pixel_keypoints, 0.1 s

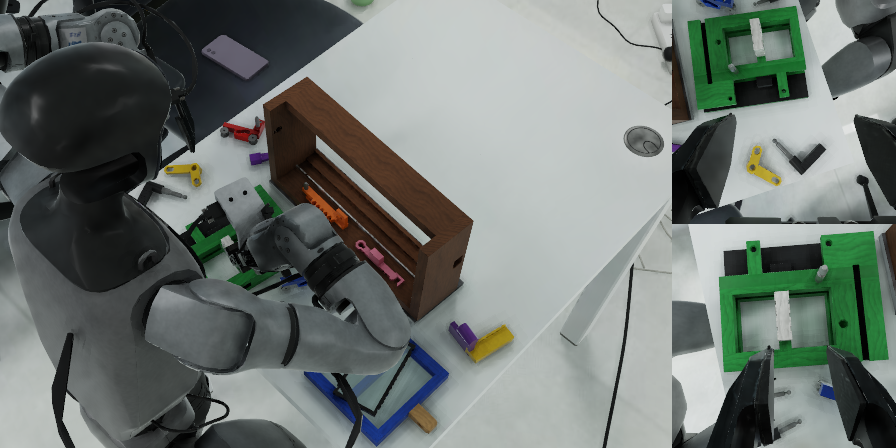R -119 35 1138, -29 7 95, 85 -45 29, 34. L -238 -93 1143, 27 87 40, -89 39 -25, 79. Camera 1054, 0 -55 -84

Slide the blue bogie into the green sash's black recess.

R449564487409563490449536488 L295275500292420499362378500
